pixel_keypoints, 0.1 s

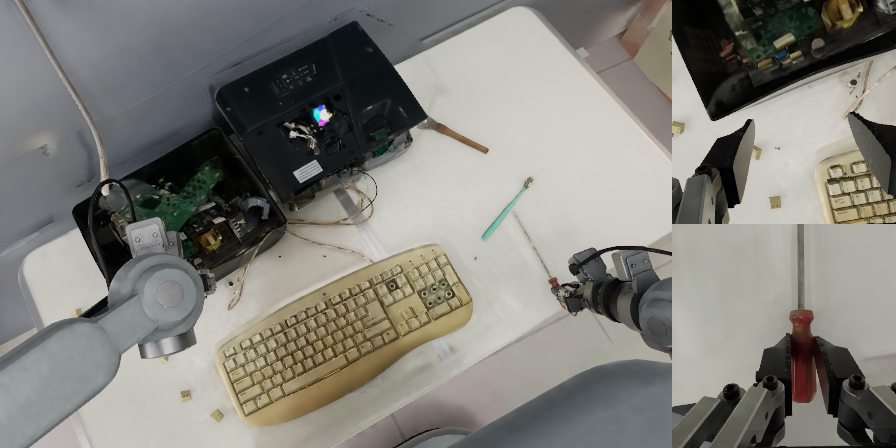R 397 116 1070, -14 3 99, 93 -34 14, 18. L -237 101 913, -17 11 98, 95 -23 19, 59. Camera 1052, 0 -37 -93

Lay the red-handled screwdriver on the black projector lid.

R760607498716600499727594497 L338598500372589500317609500
